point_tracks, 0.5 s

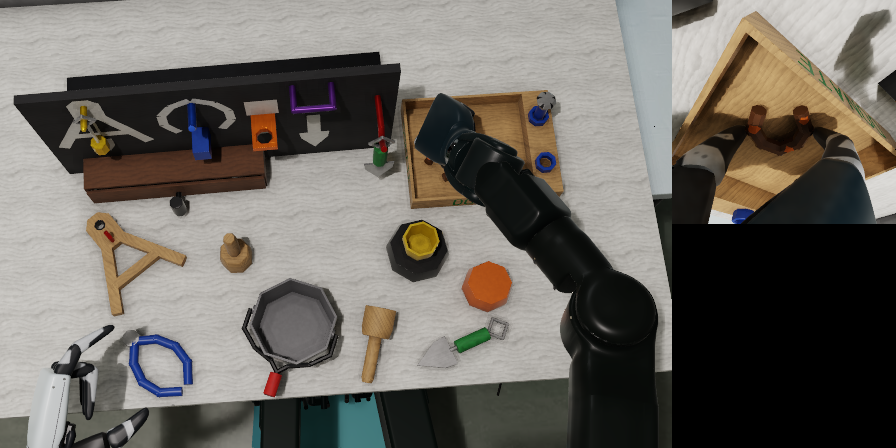R 160 -97 1287, 20 14 97, -69 -68 24, 58, tips -5 53 202, 1 123 199, -12 80 139, -35 88 135, -57 99 133. L -250 172 1065, 92 -38 14, -39 -92 5, 96, tips -19 50 164, -10 191 168, 5 111 123, 28 117 119, 51 127 115. Camera 1231, 0 -30 -95
0: (439.9, 137.5, 1.171)
1: (466.2, 174.8, 1.278)
2: (427.4, 139.2, 1.297)
3: (-0.005, 0.053, 0.202)
4: (0.001, 0.123, 0.199)
5: (-0.012, 0.080, 0.139)
6: (-0.035, 0.088, 0.135)
7: (-0.057, 0.099, 0.133)
10: (31.0, 408.6, 1.049)
11: (109.1, 323.0, 1.068)
12: (145.7, 412.8, 1.063)
13: (-0.019, 0.050, 0.164)
14: (-0.010, 0.191, 0.168)
15: (0.005, 0.111, 0.123)
16: (0.028, 0.117, 0.119)
17: (0.051, 0.127, 0.115)

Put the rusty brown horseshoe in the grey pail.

0: (458.4, 172.2, 1.057)
1: (467.8, 202.4, 1.170)
2: (447.0, 188.1, 1.177)
